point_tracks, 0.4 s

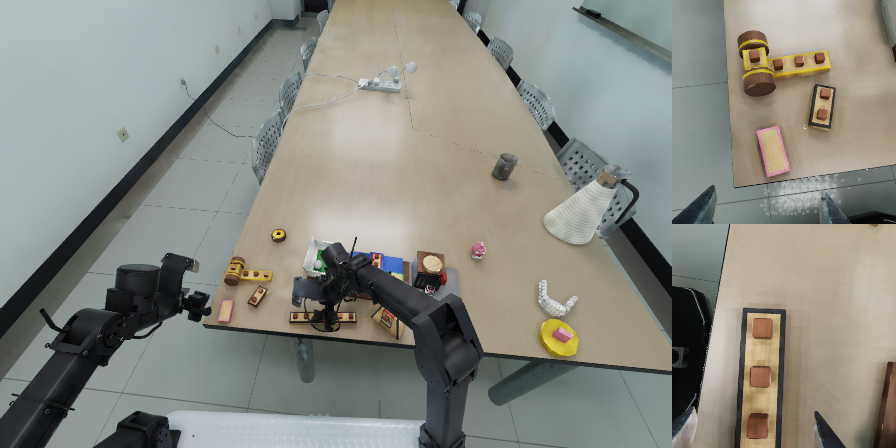R -59 233 809, -52 57 63, 0 -74 67, 57. L -325 163 681, 16 1 99, 96 21 -16, 51. Camera 820, 2 -67 -74
0: (337.4, 289.8, 0.733)
1: (313.9, 322.1, 0.783)
2: (315.1, 295.9, 0.834)
10: (156.0, 309.1, 0.562)
11: (209.4, 298.5, 0.675)
12: (182.4, 290.8, 0.686)

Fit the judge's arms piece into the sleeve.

0: (333.6, 293.1, 0.744)
1: (311.1, 325.2, 0.794)
2: (312.3, 299.3, 0.846)
10: (156.1, 309.0, 0.562)
11: (209.7, 298.4, 0.675)
12: (182.2, 290.6, 0.686)
